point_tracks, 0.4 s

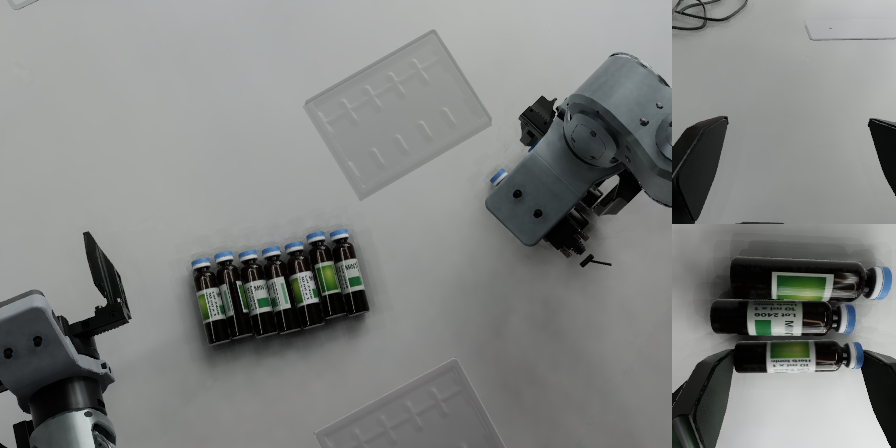R 187 -44 853, 1 20 98, -68 -72 15, 68. L -223 31 785, -32 -81 48, 94 -35 4, 82. Camera 848, 0 -19 -98
0: (603.6, 127.2, 0.735)
1: (607.3, 209.0, 0.846)
2: (529.2, 131.0, 0.859)
10: (68.9, 411.8, 0.727)
11: (100.8, 242.4, 0.787)
12: (-29.2, 290.6, 0.783)

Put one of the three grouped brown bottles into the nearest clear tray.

0: (607.4, 119.9, 0.717)
1: (604.4, 200.1, 0.828)
2: (536.4, 133.3, 0.840)
